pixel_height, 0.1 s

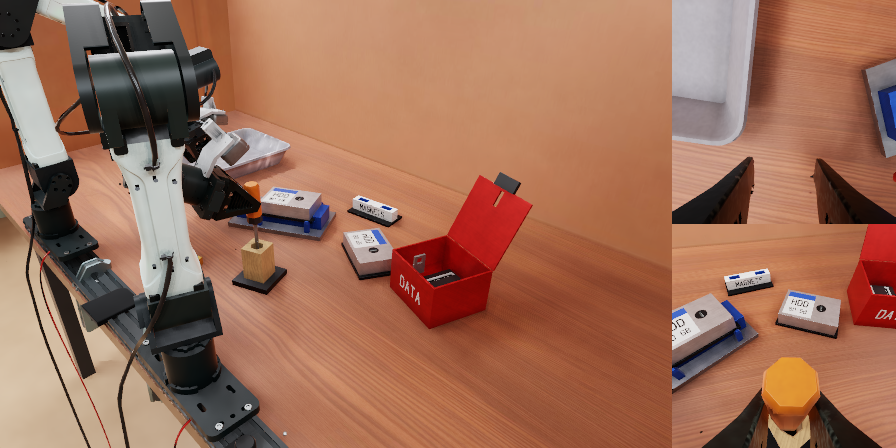R -141 368 718, 76 49 42, 50 -2 -87, 24. L -301 411 1008, 15 98 14, 79 -4 -62, 35. Camera 521, 0 50 87, 100 0 0

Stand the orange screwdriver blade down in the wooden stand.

R252219125502501501476 L198158111500500500499
